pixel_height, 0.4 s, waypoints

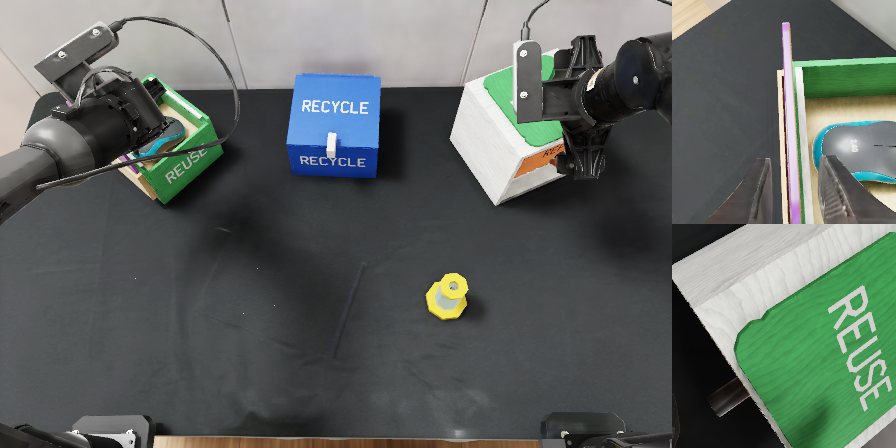R 275 530 408, 1 90 44, -1 -44 90, 98. L -334 529 413, -53 70 47, 66 0 75, 20. Camera 718, -3 90 44, 100 3 0

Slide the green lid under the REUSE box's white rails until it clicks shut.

R560124176492499501501 L102127189500500500501
